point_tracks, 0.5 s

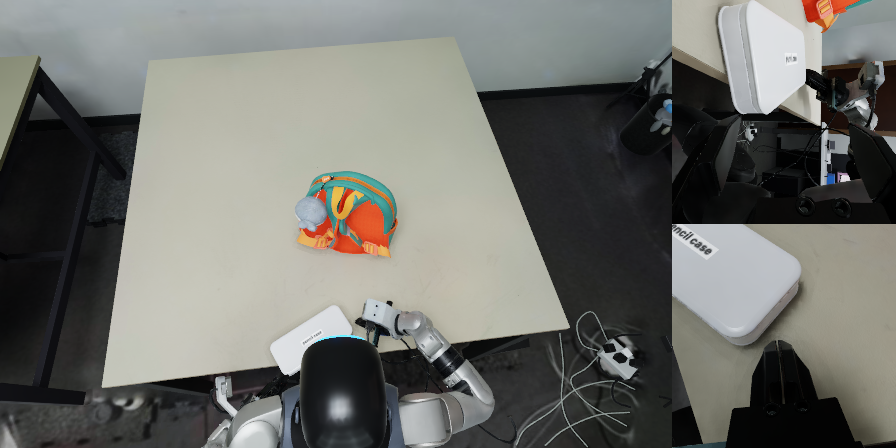R 60 252 975, -76 11 64, 24 -86 45, 0. L -128 363 877, 61 -56 56, 35 -44 -83, 82. Camera 1004, 0 -45 -89
0: (399.8, 324.6, 0.899)
1: (358.4, 325.9, 0.971)
2: (360.0, 318.3, 0.980)
10: (241.6, 425.3, 0.810)
11: (286.0, 378.7, 0.835)
12: (275.9, 383.1, 0.919)

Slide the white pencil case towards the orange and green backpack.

0: (397.0, 320.3, 0.861)
1: (350.0, 305.9, 0.925)
2: (363.8, 287.5, 0.943)
10: (241.3, 396.9, 0.801)
11: (290.0, 354.1, 0.841)
12: (270.7, 358.9, 0.918)
